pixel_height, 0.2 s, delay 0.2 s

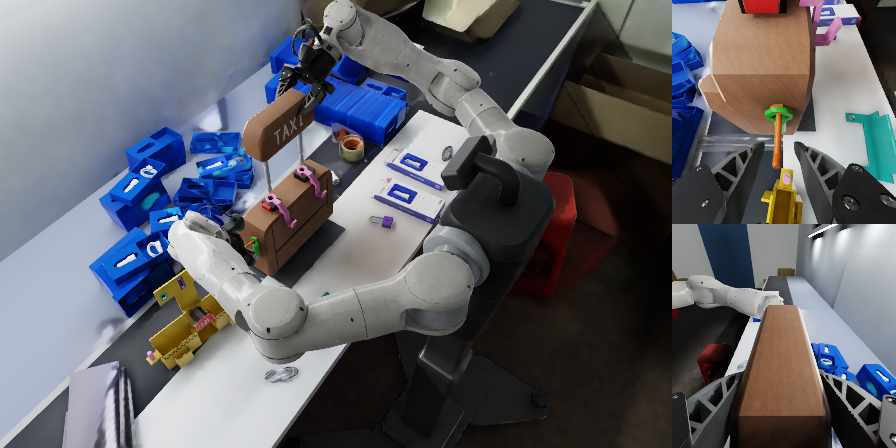R -112 754 980, -53 44 -73, -81 0 59, 60. L -235 1057 781, 30 84 46, 82 2 -57, 34. Camera 1227, 0 77 64, 100 0 0

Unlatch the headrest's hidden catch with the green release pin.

R289110473500500500459 L242253185500500500500
